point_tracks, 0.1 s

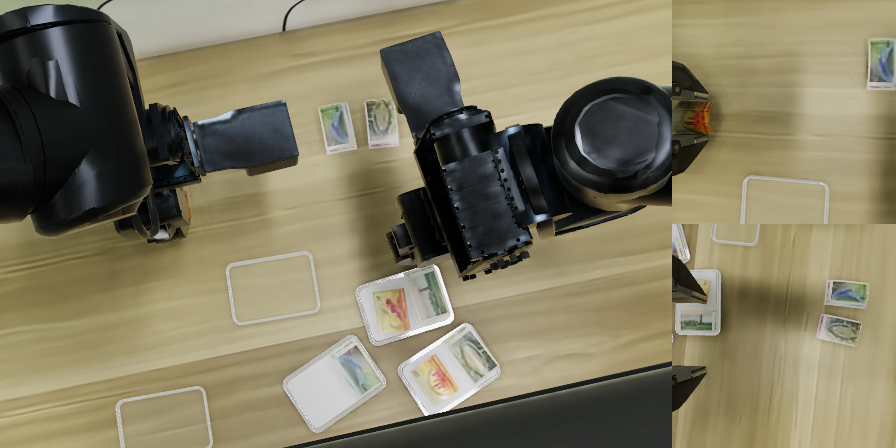R 92 12 820, 0 18 98, 95 -30 5, 53. L -154 -16 871, 1 18 98, 22 96 -18, 29. Camera 897, 0 -18 -98
0: (460.2, 211.9, 0.702)
1: (402.3, 251.1, 0.818)
2: (482.8, 225.8, 0.822)
10: (138.9, 176.3, 0.753)
11: (172.2, 232.2, 0.866)
12: (162.1, 181.2, 0.875)

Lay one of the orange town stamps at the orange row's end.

0: (433.8, 247.5, 0.709)
1: (388.6, 282.3, 0.825)
2: (450.4, 257.2, 0.829)
10: (127.1, 140.7, 0.766)
11: (159.5, 200.7, 0.879)
12: (150.7, 151.5, 0.888)
